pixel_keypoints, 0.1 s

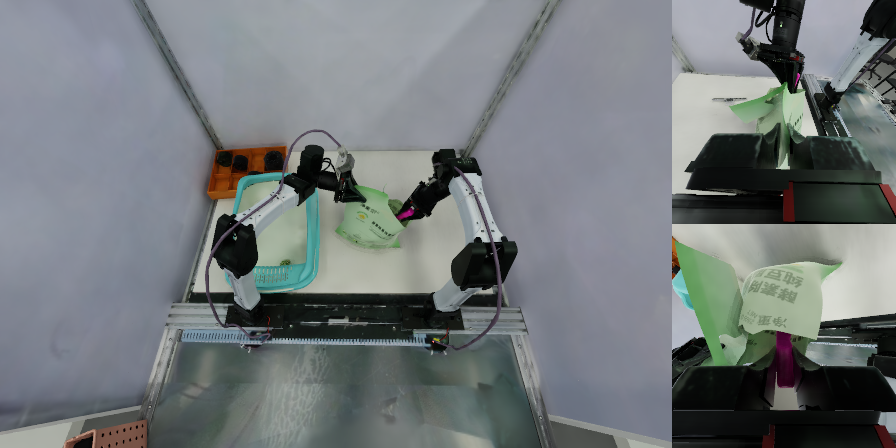R 215 -28 852, -44 35 83, 69 72 6, 20. L 86 -87 838, 98 21 0, -16 77 -62, 11. Camera 970, -3 -49 -87

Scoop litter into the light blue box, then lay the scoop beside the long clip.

R594468503565488502568497497 L491447501528461509528454501
